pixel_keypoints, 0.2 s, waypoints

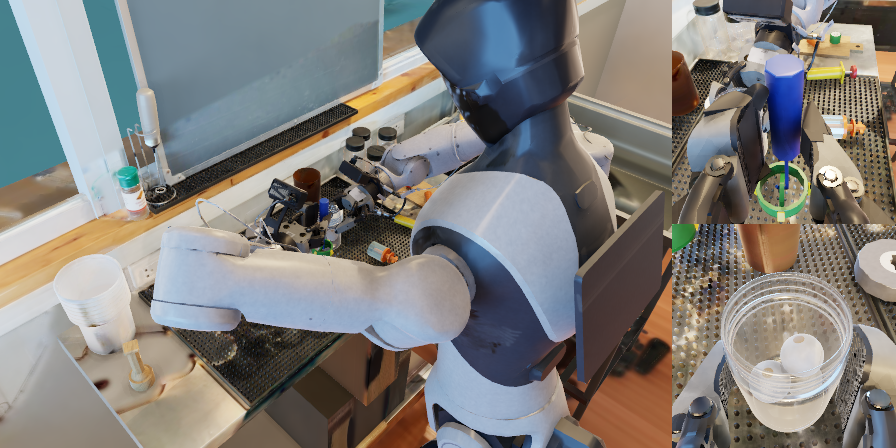R -17 -3 1292, -76 58 -30, -62 -51 59, 62. L -28 -15 1118, 56 -48 67, 82 37 -43, 17. Camera 903, 0 -77 -64

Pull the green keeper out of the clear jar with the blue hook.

R537460490499507505490492489 L449565489493521492485515486
